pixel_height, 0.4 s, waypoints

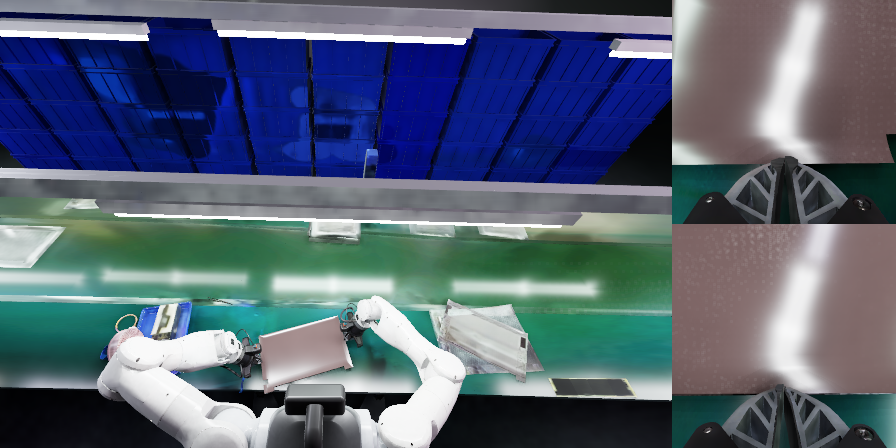R 80 1235 470, -37 93 -10, -27 -1 96, 0. L -283 1234 372, 37 92 10, 26 0 -97, 0. Camera 1259, 2 73 68, 100 -3 0

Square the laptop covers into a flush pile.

R348338019500501499500 L258363018500499502500
